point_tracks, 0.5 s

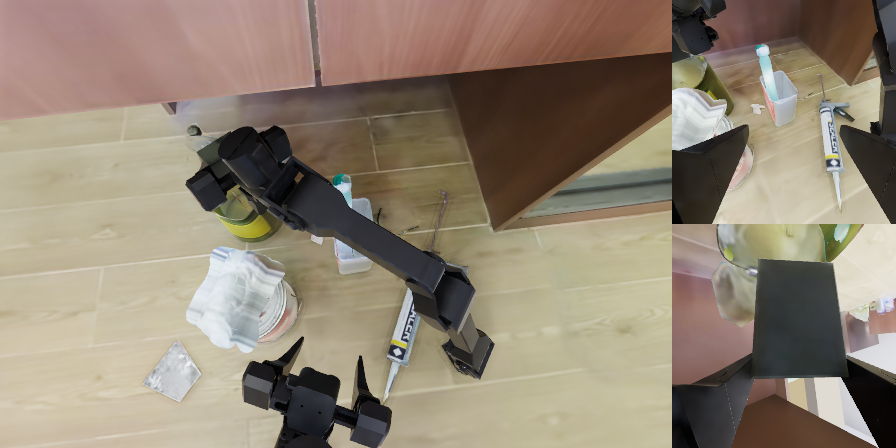R -207 -129 576, -67 -45 59, -72 60 -35, 67. L -10 190 453, 25 -53 81, 96 27 -11, 85. Camera 828, -1 -35 -94
0: (258.2, 177.5, 0.505)
1: (243.7, 142.1, 0.591)
2: (204.1, 166.9, 0.561)
10: (301.3, 446.1, 0.355)
11: (363.7, 366.4, 0.447)
12: (295.2, 343.5, 0.459)

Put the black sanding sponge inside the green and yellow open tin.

0: (252.3, 180.2, 0.507)
1: (236.7, 145.0, 0.591)
2: (201.4, 170.0, 0.566)
10: (301.3, 446.0, 0.355)
11: (364.3, 366.4, 0.447)
12: (294.8, 343.3, 0.459)
